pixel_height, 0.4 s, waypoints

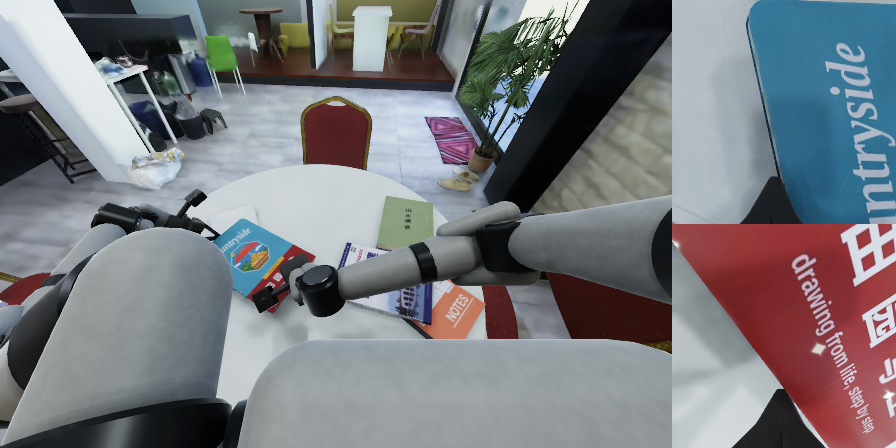R -97 546 314, -22 89 39, -50 -45 74, 0. L -350 518 450, 57 74 35, 72 -26 -64, 0. Base. Camera 590, 0 72 69, 100 0 0

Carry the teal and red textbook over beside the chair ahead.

R294277061504499504500 L222239067498503495500 B510482516
